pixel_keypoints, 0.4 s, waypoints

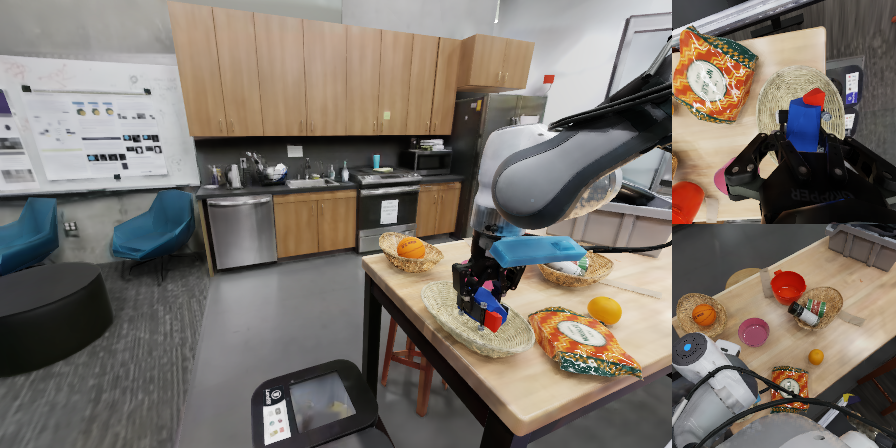R 296 165 549, 1 94 33, -99 6 -13, 56. Camera 414, -1 -94 -33

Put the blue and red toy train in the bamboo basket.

R644492538638563562628571551
